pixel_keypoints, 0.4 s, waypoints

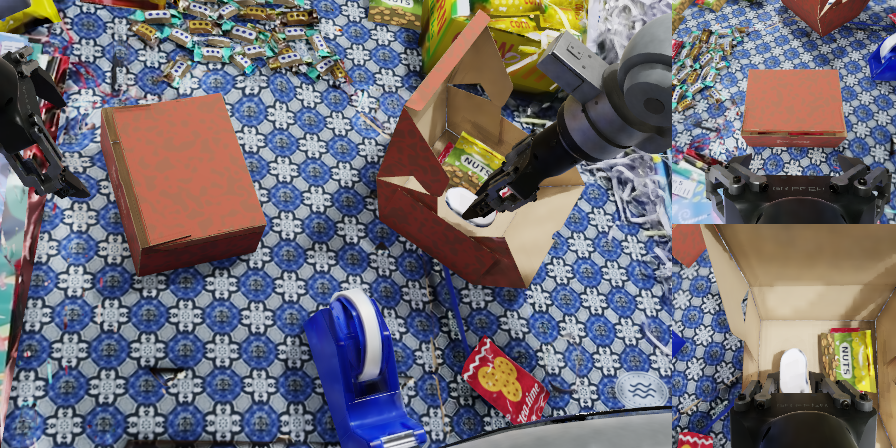R 159 -24 1001, -48 38 79, 47 -65 60, 34. L -244 -70 818, 26 30 92, 33 86 -38, 101. Camera 855, 25 -47 -85

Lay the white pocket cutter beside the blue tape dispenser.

R769411388677507400694462399 L165306500259474499229309501
